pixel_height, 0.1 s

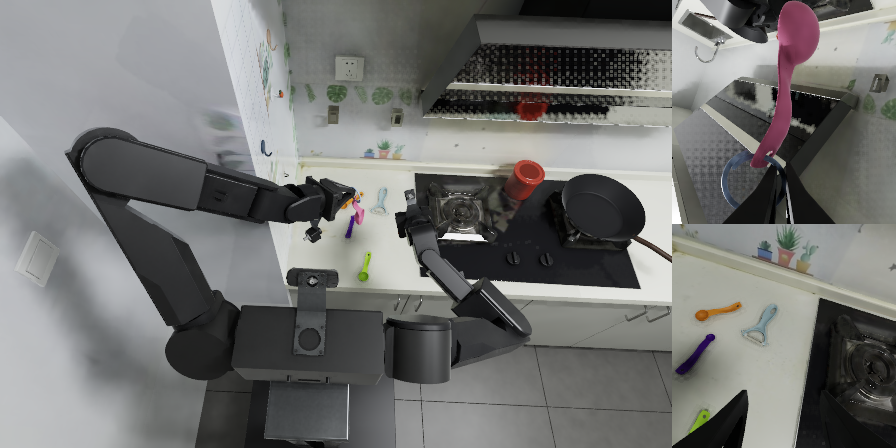R 232 1014 637, -2 60 80, 97 -19 17, 48. L 41 741 520, 79 40 46, -60 34 73, 6. Camera 1271, 1 86 51, 100 -1 0

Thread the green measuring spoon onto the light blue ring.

R403221223491510504501 L350192530500500500494
